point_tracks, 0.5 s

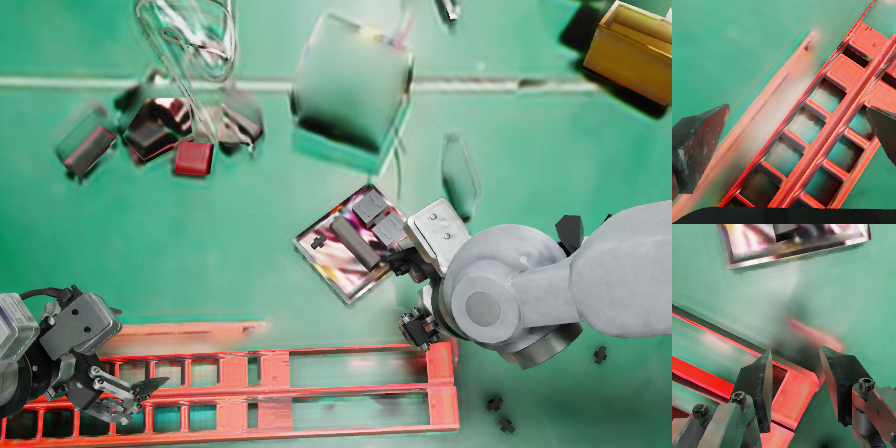R 96 104 951, -12 19 97, 81 -54 21, 34. L -200 126 892, 45 -1 89, 62 73 -30, 88. Camera 991, 0 -37 -93
0: (451.2, 308.4, 0.834)
1: (403.8, 333.4, 0.945)
2: (443.1, 305.3, 0.957)
10: (54.3, 364.7, 0.785)
11: (170.4, 387.3, 0.876)
12: (112.8, 306.7, 0.909)

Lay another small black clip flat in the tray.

0: (533.0, 397.4, 0.835)
1: (475.9, 412.2, 0.946)
2: (516.7, 384.8, 0.957)
10: (54.4, 364.8, 0.785)
11: (170.5, 387.5, 0.876)
12: (112.6, 306.4, 0.909)
